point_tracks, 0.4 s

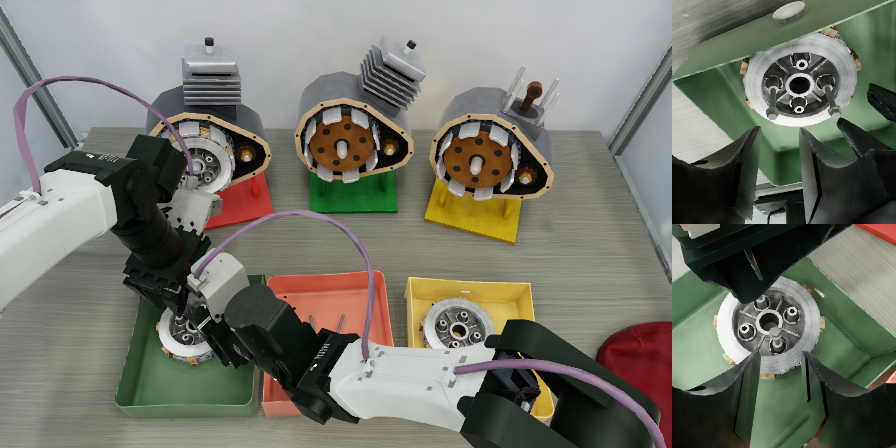R -168 141 685, -71 -21 67, 63 -61 47, 32. L -236 108 686, 6 50 86, 94 26 -22, 31. Camera 709, 0 -60 -80
0: (271.2, 355.5, 0.605)
1: (205.8, 335.3, 0.673)
2: (232.8, 309.6, 0.698)
10: (136.9, 262.8, 0.582)
11: (187.7, 304.0, 0.680)
12: (157.2, 293.6, 0.691)

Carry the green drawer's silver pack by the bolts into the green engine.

0: (266.2, 356.5, 0.602)
1: (199.1, 335.5, 0.667)
2: (226.1, 309.2, 0.692)
10: (137.9, 263.2, 0.584)
11: (187.6, 302.9, 0.683)
12: (155.9, 293.0, 0.693)
